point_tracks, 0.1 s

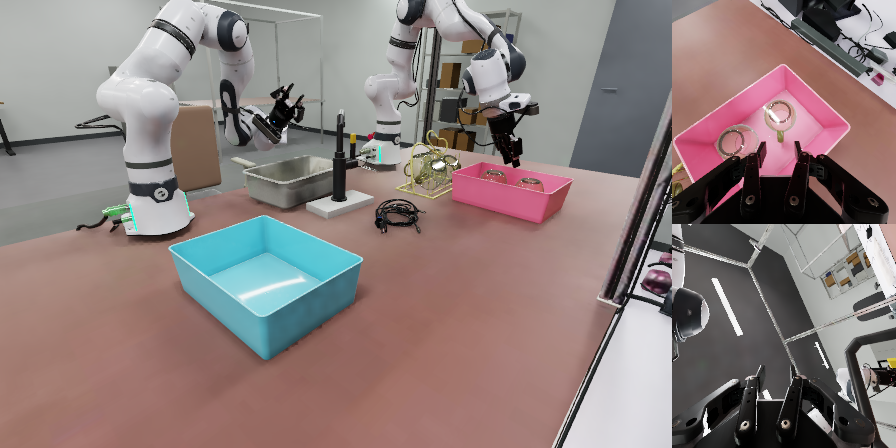R -133 -438 1148, 49 -31 -82, 70 70 16, 44. L 575 -203 1130, 42 82 38, 7 39 -92, 46. Camera 429, 1 -91 -40
0: (282.8, 112.8, 1.246)
1: (289.1, 85.1, 1.143)
2: (302.8, 99.6, 1.153)
10: (502.8, 128.0, 1.085)
11: (517.0, 164.4, 1.100)
12: (506.3, 159.9, 1.160)

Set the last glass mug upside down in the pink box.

done
